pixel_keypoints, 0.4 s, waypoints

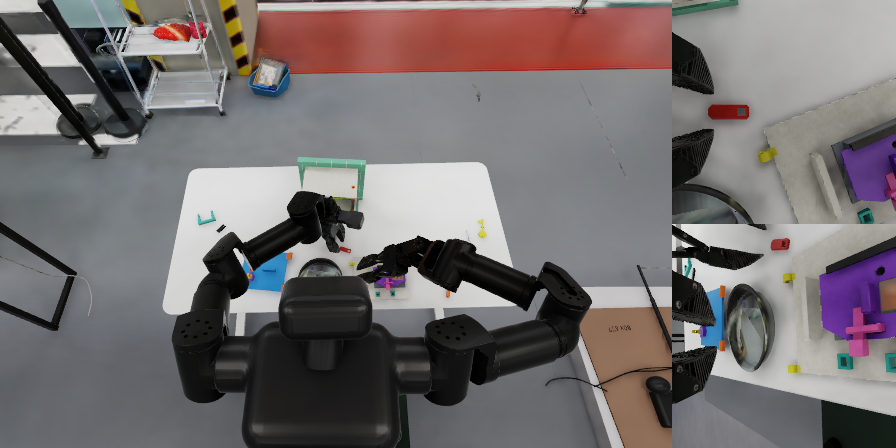R 72 150 1207, -70 32 63, -4 87 -49, 20. L 13 74 1365, 26 54 80, -32 83 -45, 34. Camera 1256, -1 -49 -87

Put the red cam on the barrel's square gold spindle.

R553557500523561502523583498 L497508507504542508508527505
